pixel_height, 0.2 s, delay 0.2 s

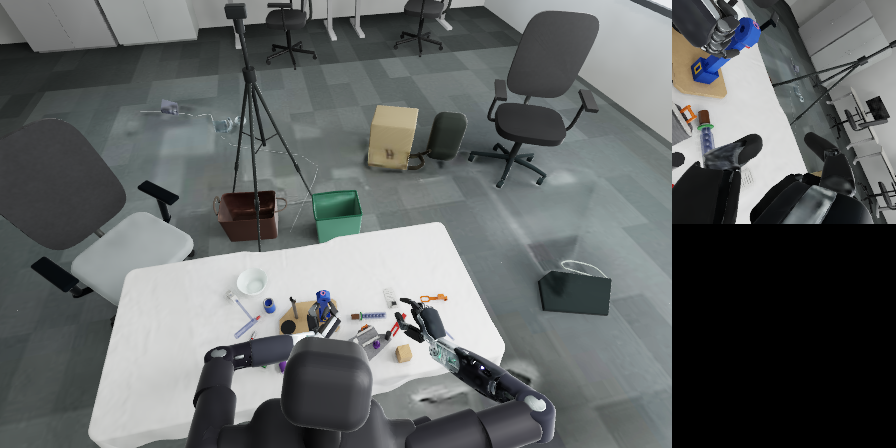R 194 947 439, -64 30 71, 25 -79 56, 39, tips 17 11 127, 21 79 147, 6 38 86, -11 34 83, -29 33 81. L -47 1046 507, -12 0 99, 99 4 12, 26, tips -34 11 128, -33 69 145, -11 34 84, 6 36 82, 22 39 80. Camera 1186, 0 78 63, 100 0 0

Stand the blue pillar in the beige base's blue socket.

R400308240500500500507t500500500i500500500 L323303129501500500474t500500500i500499500
